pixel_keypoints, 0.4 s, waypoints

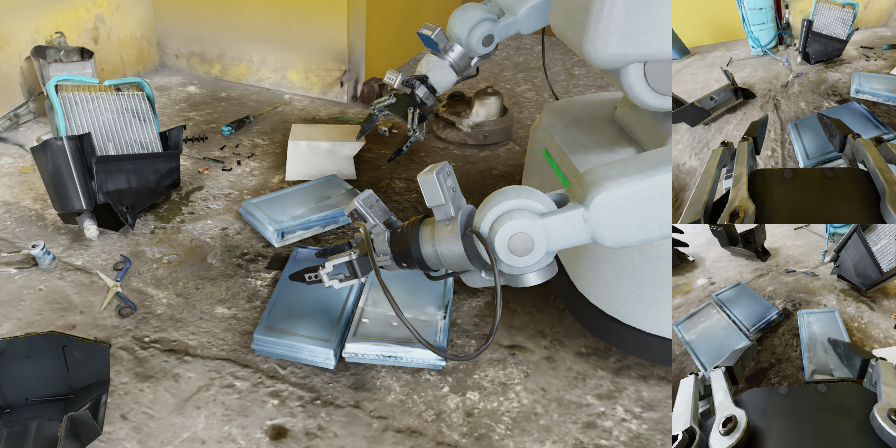R 68 -139 1196, -64 77 4, -55 -49 68, 98. L -38 56 861, -80 18 57, 47 -39 79, 69. Camera 691, 0 -85 -52

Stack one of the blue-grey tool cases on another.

R557347501549446504503414488 L522574499481585507450608543
